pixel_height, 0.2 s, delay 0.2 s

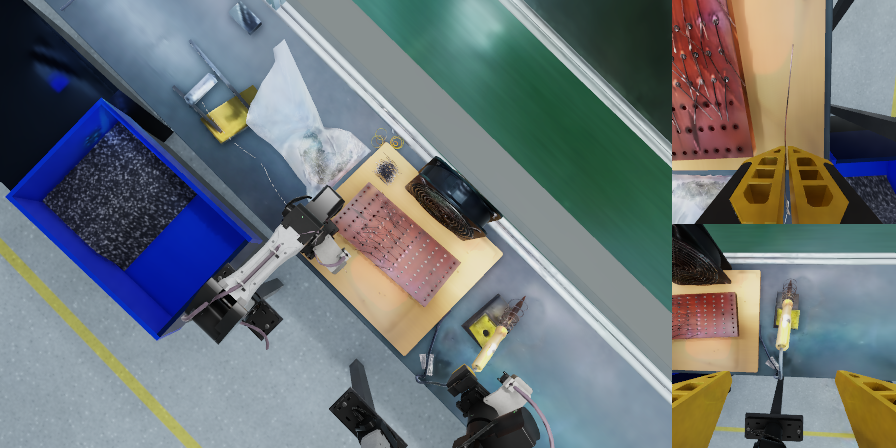R 314 1117 -277, 30 89 35, 73 1 -68, 94. L -26 1316 29, 21 96 -20, -73 2 -68, 1. Camera 1415, 0 100 6, 100 0 0

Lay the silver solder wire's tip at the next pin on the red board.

R486389299 L349231105479485479499
